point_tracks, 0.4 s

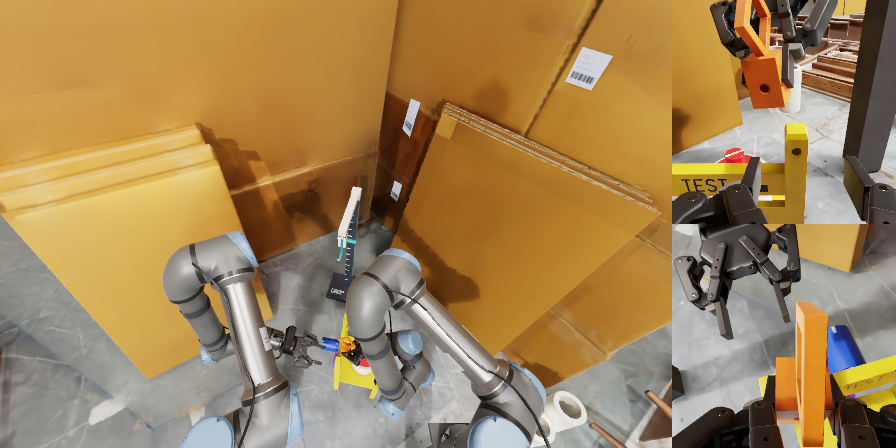R 42 495 1103, -67 38 64, 41 -53 75, 33. L -57 524 1123, 94 34 6, -21 70 -69, 58. Camera 1576, 2 -70 -72
0: (369.6, 347.1, 1.026)
1: (344.0, 356.0, 1.083)
2: (349.1, 344.4, 1.122)
10: (293.1, 345.8, 1.116)
11: (319.2, 365.3, 1.096)
12: (324.0, 345.4, 1.149)

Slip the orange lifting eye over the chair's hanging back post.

0: (361.9, 350.7, 1.013)
1: (338.0, 356.9, 1.079)
2: (338.9, 351.6, 1.092)
10: (293.1, 345.7, 1.116)
11: (319.2, 365.3, 1.096)
12: (324.0, 345.3, 1.150)
